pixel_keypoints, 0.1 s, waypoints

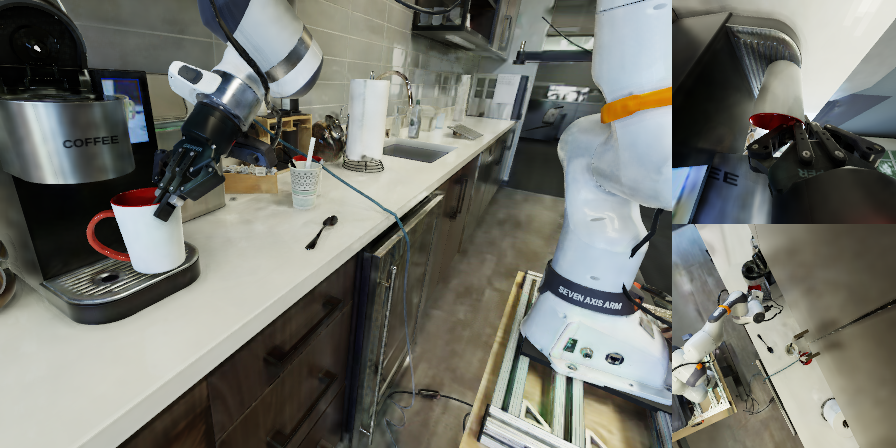R -250 -20 488, -43 87 -23, 85 30 -42, 9. Camera 342, 6 -91 -40

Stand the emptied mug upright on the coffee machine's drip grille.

R360387507310485502319490509
